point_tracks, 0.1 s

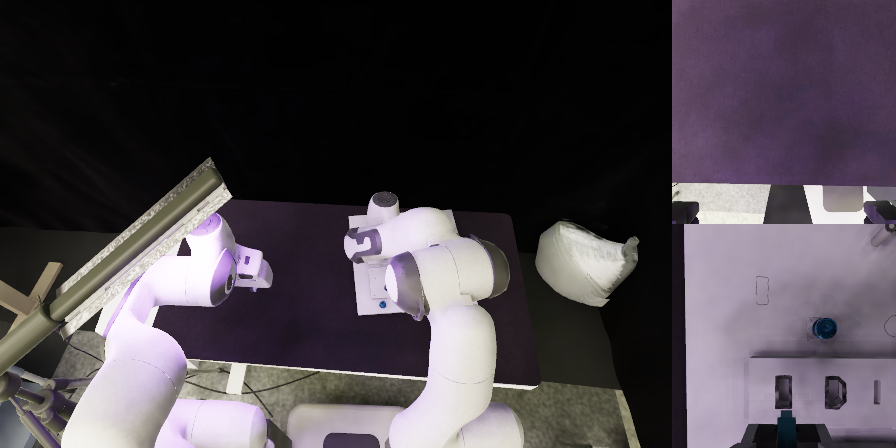R 136 96 1327, 0 58 81, 100 -5 3, 8. L -253 157 1003, 1 56 83, 100 5 -5, 78. Camera 1215, -3 -56 -83
0: (379.8, 232.4, 1.229)
1: (372.5, 253.1, 1.326)
2: (381.0, 252.6, 1.327)
10: (223.5, 263.4, 0.904)
11: (254.6, 287.3, 1.001)
12: (216.2, 285.2, 1.006)

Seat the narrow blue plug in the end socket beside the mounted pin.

0: (377.5, 232.7, 1.244)
1: (372.3, 252.3, 1.343)
2: (378.3, 252.0, 1.343)
